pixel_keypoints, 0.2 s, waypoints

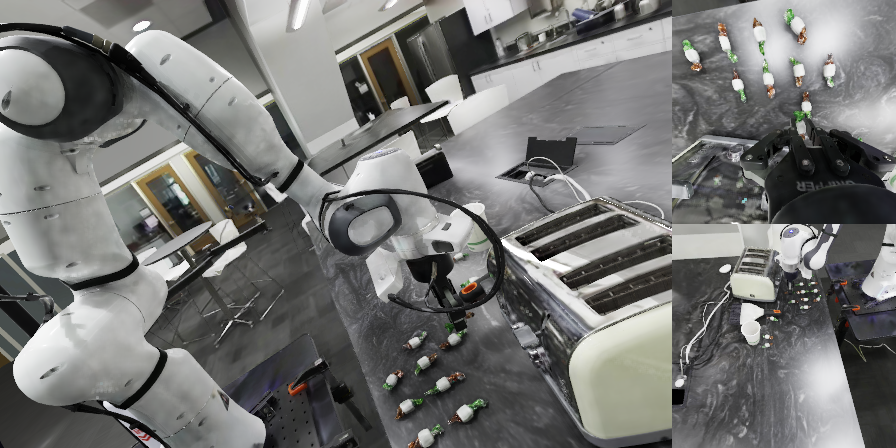R 224 179 608, 45 84 30, -5 -31 95, 23. Camera 512, -47 -82 -31

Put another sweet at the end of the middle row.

R591586427620670452616659418
